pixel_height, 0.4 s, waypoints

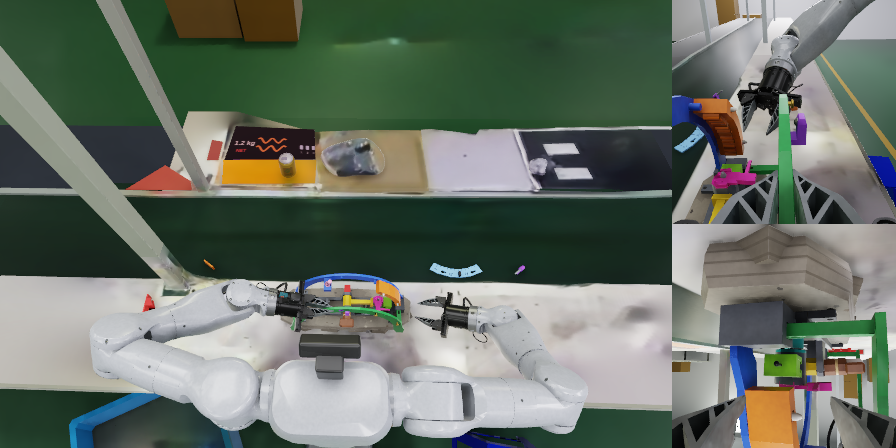R 237 1211 434, -90 34 27, -29 -1 -96, 44. L -43 1081 391, 96 26 -2, -3 0 -100, 7. Camera 1317, -2 85 53, 100 2 0

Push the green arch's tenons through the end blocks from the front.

R419314108499494496483 L330310236500500500493
